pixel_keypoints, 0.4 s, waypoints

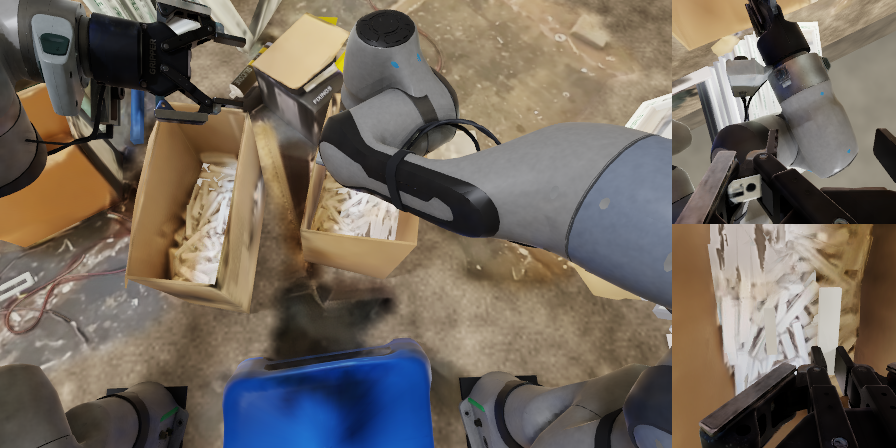R 40 -121 766, -5 32 95, -97 -23 3, 14. L -124 -195 492, 91 1 41, 6 -99 -11, 74. Camera 907, 1 -32 -95

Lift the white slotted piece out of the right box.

R556325392531393397521386392 L302251500407219500404335500
